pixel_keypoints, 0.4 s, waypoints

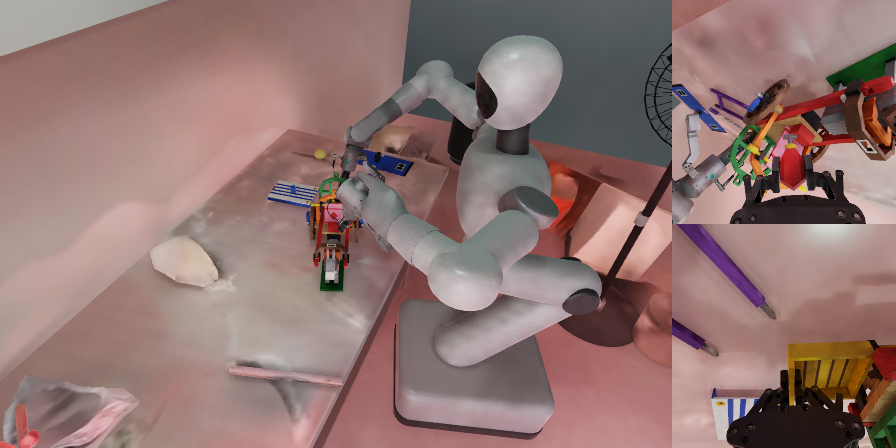R 6 -97 1557, -26 75 60, -5 61 -79, 5. L 41 -11 1228, -2 20 98, -65 74 -17, 25. Camera 1016, 0 -75 -66

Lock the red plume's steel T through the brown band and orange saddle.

R510422500502460497501463503 L509477485505499487511493483
